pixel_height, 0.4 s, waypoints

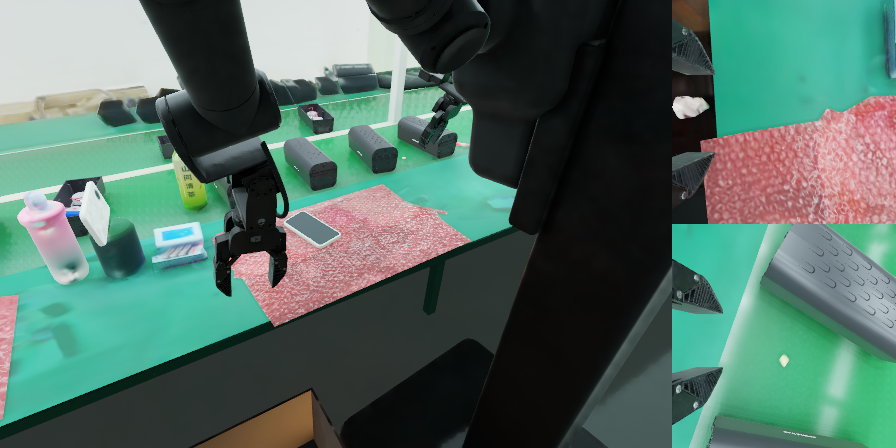R 296 461 1173, -29 93 24, 67 2 74, 50. L -150 462 500, -16 98 11, 91 10 40, 72. Camera 552, 0 55 83, 100 0 0

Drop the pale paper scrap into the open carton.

R416145068490500489487 L251261106506504500500
